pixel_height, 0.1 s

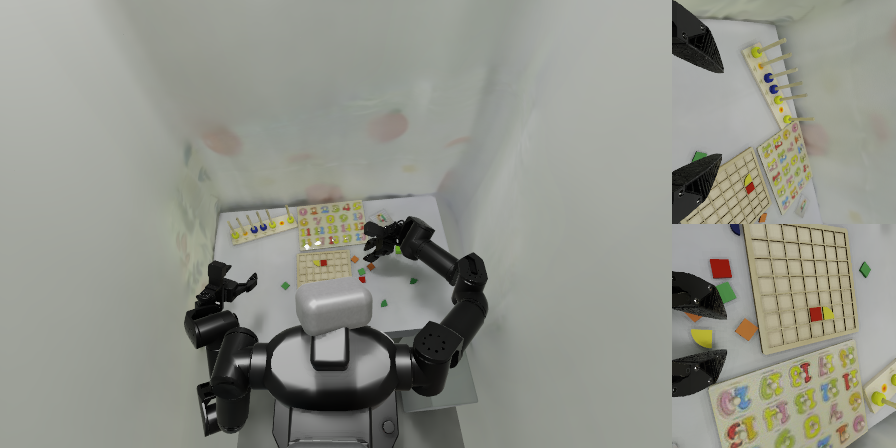R 108 1392 628, -50 86 5, 10 0 99, 36. L -348 1227 496, 25 60 76, 95 -1 -30, 92. Camera 1444, -1 87 49, 100 1 0

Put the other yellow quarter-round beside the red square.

R368254046500501499501
